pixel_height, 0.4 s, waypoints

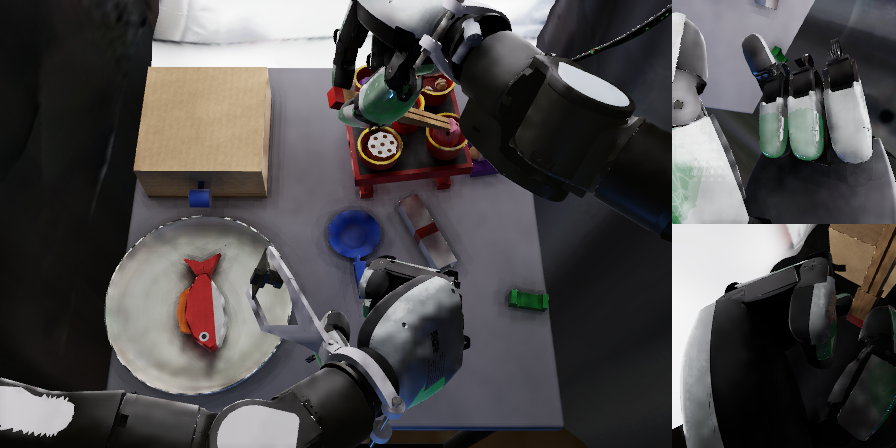R 12 513 363, -90 42 -14, 16 2 -99, 15, tips 37 90 72, 38 50 77, 11 74 12, 24 73 -4, 37 72 -19. L 30 604 182, -4 99 12, 92 -1 40, 34, tips 50 -104 60, 49 -45 64, 29 -76 1, 46 -71 -7, 57 -73 -27. Camera 702, 0 91 41, 100 0 0

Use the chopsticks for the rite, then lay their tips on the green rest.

R346099188500500500485t500500500i500500500m500500500l500500500 L320351117501499501506t500500500i500500500
